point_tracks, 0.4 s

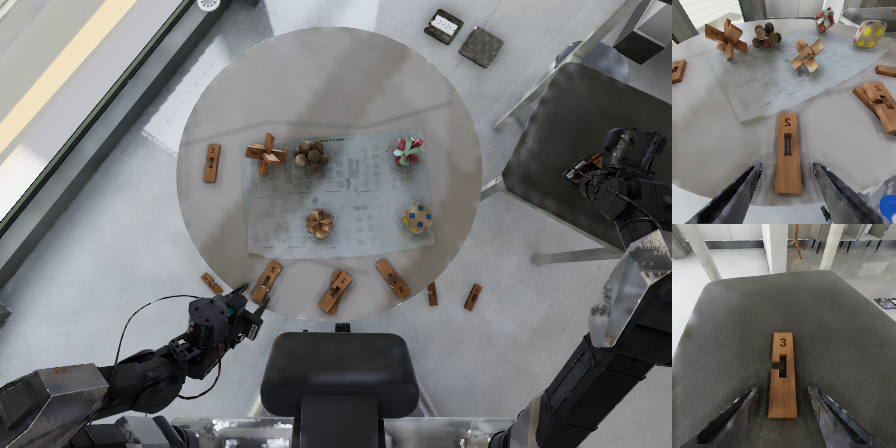R 530 -95 693, 42 -23 88, 71 68 -16, 47. L -171 150 689, 31 -37 87, 87 49 -10, 49. Camera 1161, -2 -15 -99
0: (602.8, 186.7, 0.588)
1: (572.9, 169.1, 0.699)
2: (599.3, 189.8, 0.688)
10: (219.6, 333.5, 0.584)
11: (268.8, 303.9, 0.685)
12: (241.0, 287.1, 0.692)

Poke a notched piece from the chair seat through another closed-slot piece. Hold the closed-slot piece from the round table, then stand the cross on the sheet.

0: (597.2, 188.6, 0.599)
1: (568.9, 171.0, 0.709)
2: (594.4, 191.4, 0.699)
10: (222.1, 333.1, 0.598)
11: (270.0, 304.5, 0.700)
12: (242.7, 287.8, 0.706)
